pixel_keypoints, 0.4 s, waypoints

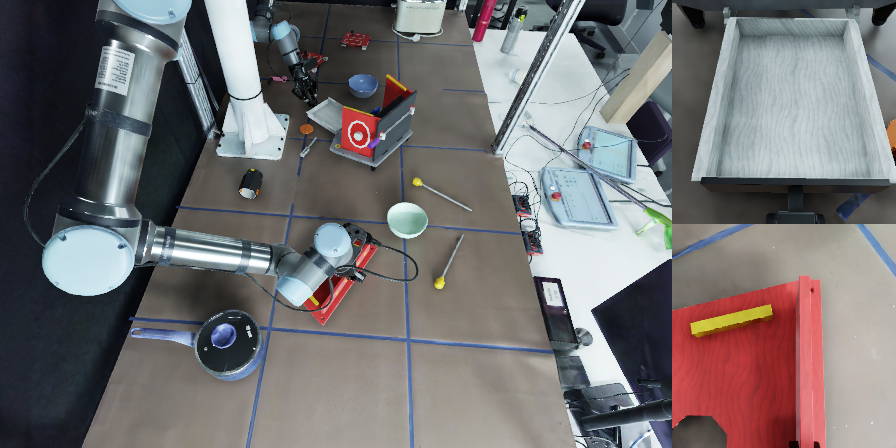R 32 149 1059, 13 38 92, 83 46 -31, 9. L -103 -531 1569, 38 79 49, -68 60 -42, 27. Camera 1024, 1 -57 -82

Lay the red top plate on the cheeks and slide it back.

R506550471508565473514570475 L464281496475323500477320493
